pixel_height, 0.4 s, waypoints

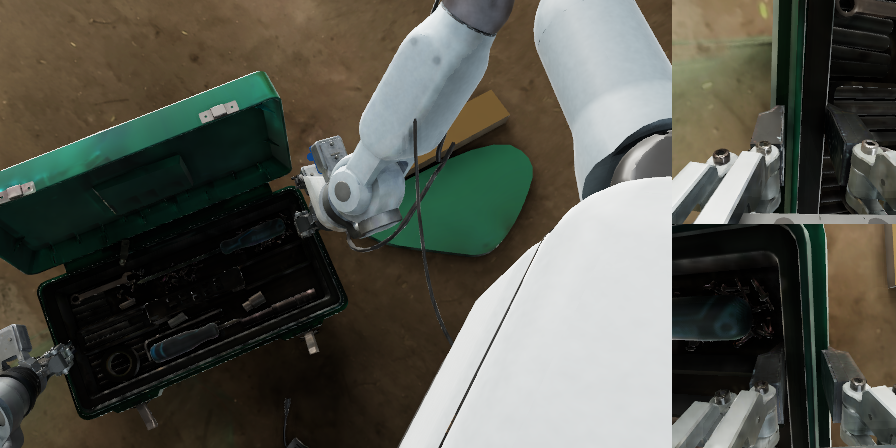R -51 1071 337, -31 95 9, 89 25 39, 22. L -431 1058 136, 2 88 48, 89 -24 39, 22. Camera 1199, 0 95 31, 100 0 0

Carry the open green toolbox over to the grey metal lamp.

R305227118501500499478 L070342133500499499478
